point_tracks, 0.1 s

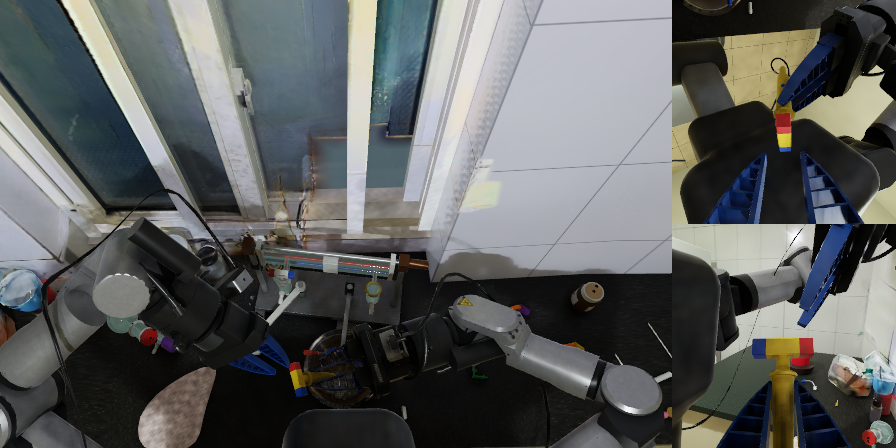R -33 251 890, -94 22 -26, -31 -87 38, 16. L -92 220 830, 64 58 50, 77 -46 -45, 27. Camera 1316, -2 -45 -89
0: (382.9, 356.6, 0.921)
1: (319.1, 388.1, 0.883)
2: (312.6, 366.3, 0.897)
10: (217.0, 329.3, 0.770)
11: (286.9, 362.1, 0.819)
12: (265.1, 372.5, 0.840)

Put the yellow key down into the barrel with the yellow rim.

0: (382.9, 356.7, 0.921)
1: (317.6, 383.2, 0.886)
2: (314.0, 371.2, 0.893)
10: (224.5, 332.8, 0.777)
11: (293.5, 365.0, 0.827)
12: (271.3, 375.4, 0.848)
